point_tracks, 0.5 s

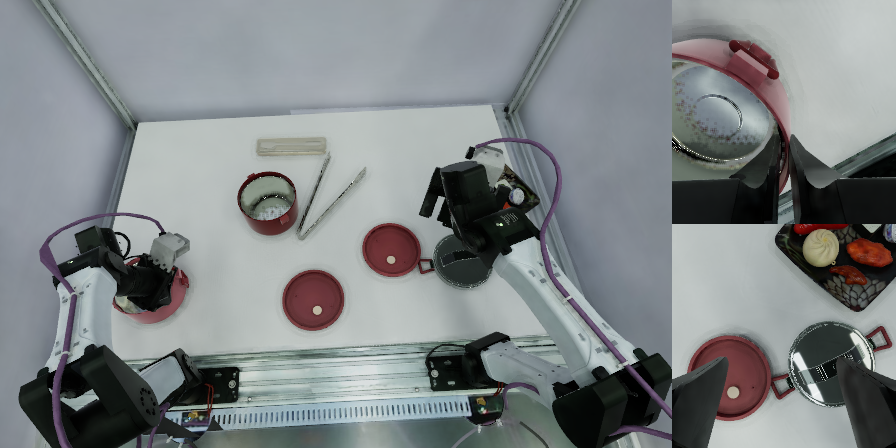R 248 -33 786, 21 -35 91, 95 29 -11, 90. L -374 163 832, 25 19 95, 85 43 -31, 8. Camera 876, -1 -47 -88
0: (459.6, 228.9, 0.676)
1: (428.8, 200.8, 0.792)
2: (480.5, 215.8, 0.780)
10: (124.6, 297.4, 0.718)
11: (171.6, 300.6, 0.828)
12: (162.5, 294.3, 0.836)

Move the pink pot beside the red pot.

10: (145.8, 271.3, 0.660)
11: (188.9, 273.1, 0.775)
12: (181.1, 269.1, 0.780)
